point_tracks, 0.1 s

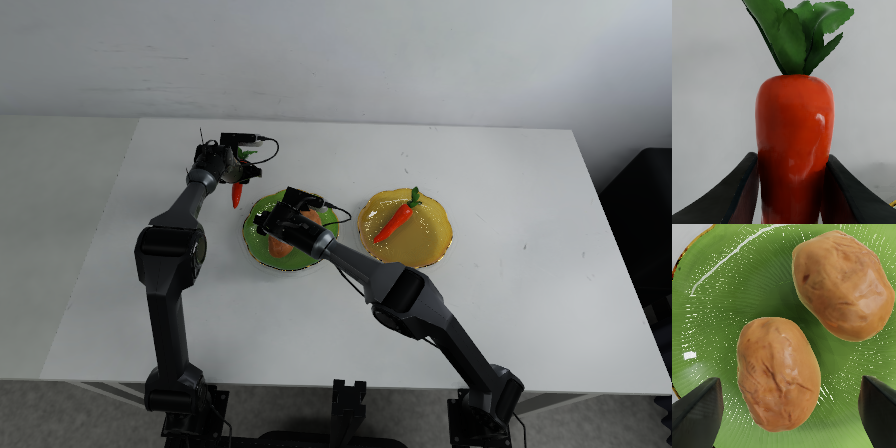R -118 16 964, -9 9 99, 95 30 6, 73. L -257 -126 1066, 0 6 100, 100 4 0, 31. Camera 935, 2 -53 -85
0: (285.3, 226.8, 0.845)
1: (268.3, 224.9, 0.961)
2: (305.6, 236.6, 0.967)
10: (226.9, 167.3, 0.946)
11: (248.7, 176.9, 1.066)
12: (229.3, 176.1, 1.065)

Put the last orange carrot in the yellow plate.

0: (293.6, 226.1, 0.837)
1: (279.1, 222.7, 0.957)
2: (314.7, 239.4, 0.956)
10: (235.6, 165.0, 0.926)
11: (252.5, 176.6, 1.044)
12: (245.0, 175.7, 1.045)
